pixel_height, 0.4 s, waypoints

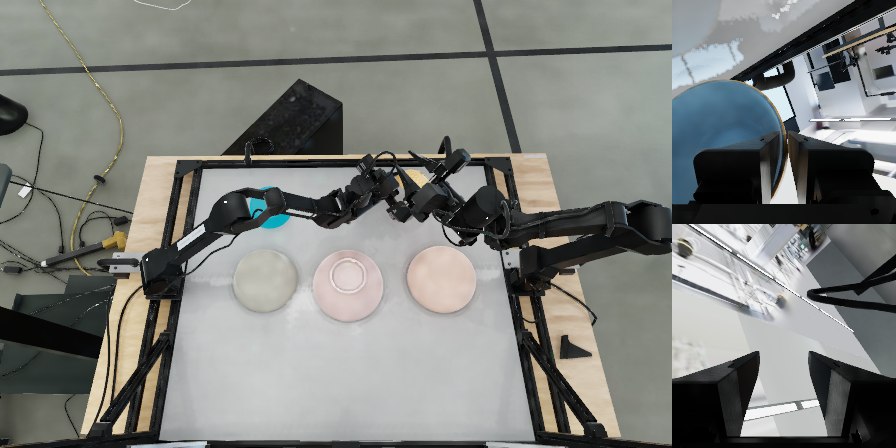R 133 697 466, -64 -12 76, -59 71 -39, 37. L 159 937 583, 75 17 64, -57 -35 75, 6. Camera 1016, -2 91 42, 100 2 0

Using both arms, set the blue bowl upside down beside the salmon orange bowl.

R407162319500500500501 L399176071497500497494
